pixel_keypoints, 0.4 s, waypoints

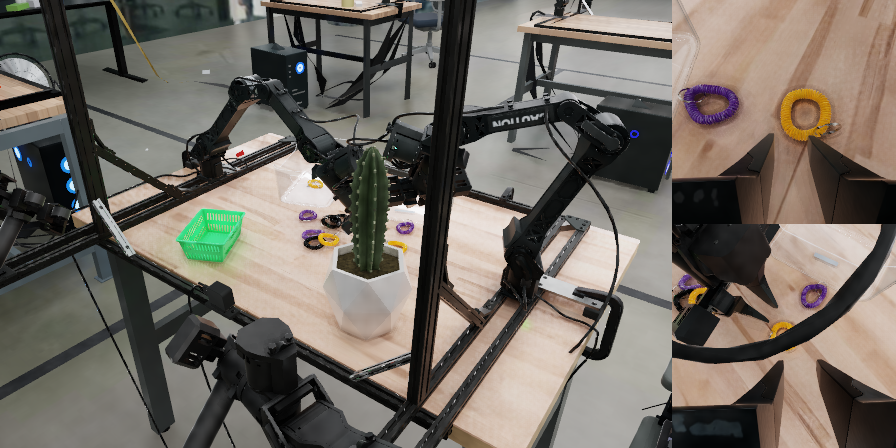R 167 -43 1161, -15 44 89, 96 -15 23, 23. L 104 12 1294, 65 71 26, -21 49 -84, 23. Camera 695, 0 -87 -50

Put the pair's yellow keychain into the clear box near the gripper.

R595427500568472499588468501 L529470514557534508562519511
